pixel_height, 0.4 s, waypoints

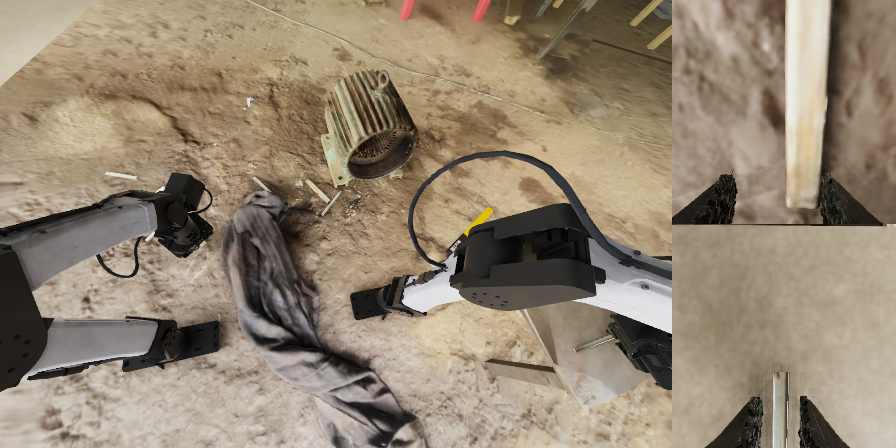R 554 403 -4, 47 88 13, 25 1 -97, 21. L -327 628 229, -21 97 11, 57 3 82, 43. Camera 651, 9 90 44, 99 -10 0

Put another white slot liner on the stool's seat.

R620337248500500500501 L199241008504499499499
